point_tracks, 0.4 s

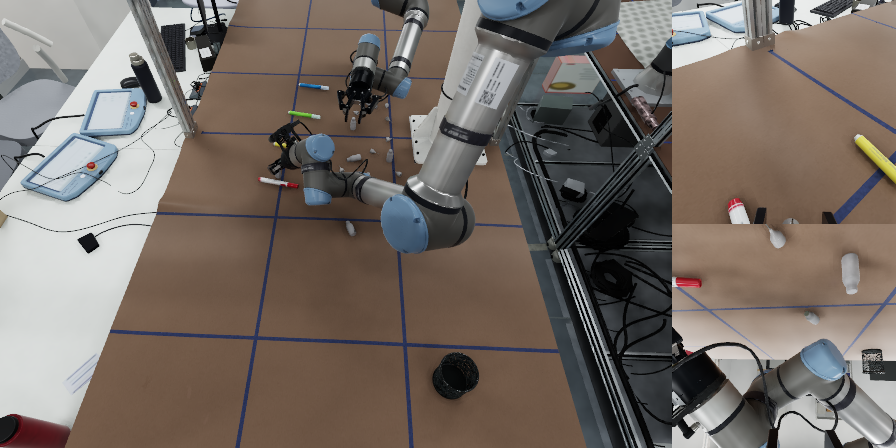R 54 -334 1196, -21 92 -33, 98 18 -11, 40. L -201 -206 1293, -52 1 85, 68 -60 42, 47. Camera 1006, 0 -57 -82
0: (360.0, 88.0, 1.235)
1: (343.7, 117.1, 1.199)
2: (362.3, 119.9, 1.192)
10: (292.0, 158.3, 1.190)
11: (284.3, 158.5, 1.307)
12: (269.8, 169.0, 1.279)

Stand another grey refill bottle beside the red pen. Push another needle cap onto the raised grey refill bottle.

0: (360.0, 88.0, 1.235)
1: (343.8, 117.1, 1.199)
2: (362.3, 119.9, 1.192)
10: (302.0, 162.5, 1.188)
11: (295.7, 162.3, 1.307)
12: (280.3, 172.0, 1.281)
